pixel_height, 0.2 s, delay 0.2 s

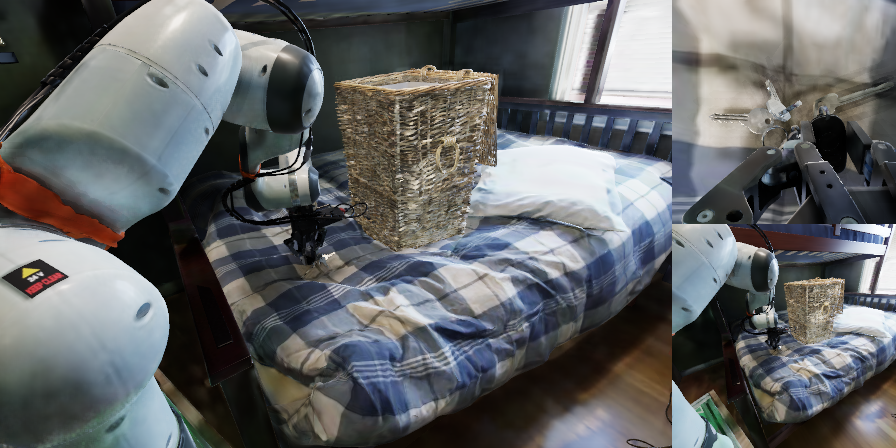R -135 549 842, -1 100 0, -83 0 -56, 30. Camera 573, -4 46 89, 100 10 0

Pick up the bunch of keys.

R309258029499501500470
